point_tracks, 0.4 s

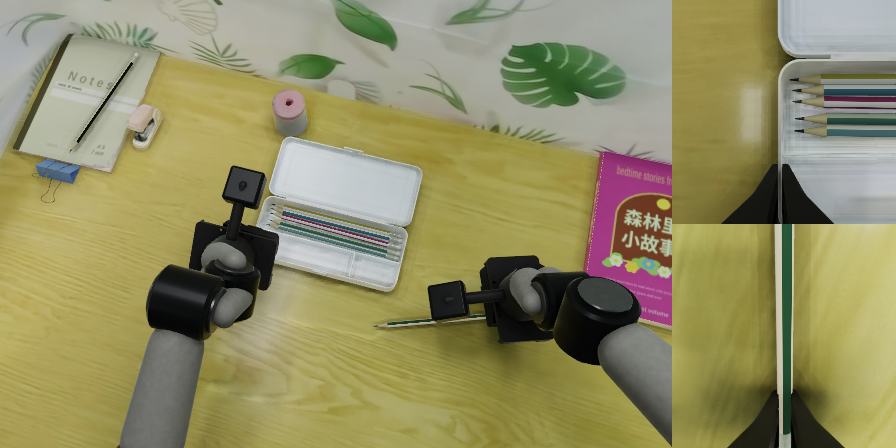R 207 119 801, -10 37 92, -8 -93 36, 6. L -113 18 825, 15 -24 96, 97 25 -9, 2. Camera 804, 0 -35 -94
0: (530.7, 290.7, 0.690)
1: (496.0, 324.7, 0.796)
2: (492.5, 305.4, 0.806)
10: (224.0, 263.9, 0.710)
11: (260.4, 239.4, 0.824)
12: (244.9, 235.4, 0.826)

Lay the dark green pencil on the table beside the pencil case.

0: (531.2, 289.9, 0.691)
1: (497.1, 328.0, 0.795)
2: (492.1, 300.0, 0.808)
10: (224.0, 263.8, 0.710)
11: (259.7, 239.3, 0.824)
12: (245.6, 235.6, 0.826)
